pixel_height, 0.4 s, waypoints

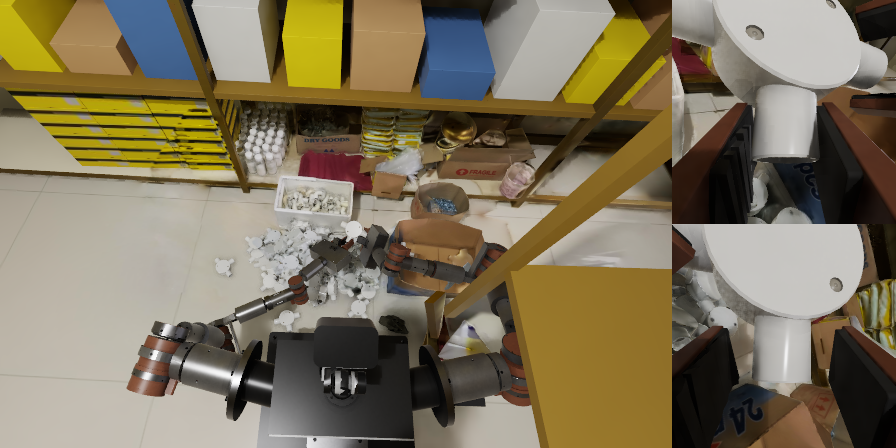R 140 1246 613, -20 63 75, 31 -69 65, 41. L 72 1278 602, 69 24 69, 72 -38 -58, 23. Camera 1607, 2 88 47, 100 -2 0

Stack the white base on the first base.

R365239391500500500501 L348241329500500500477
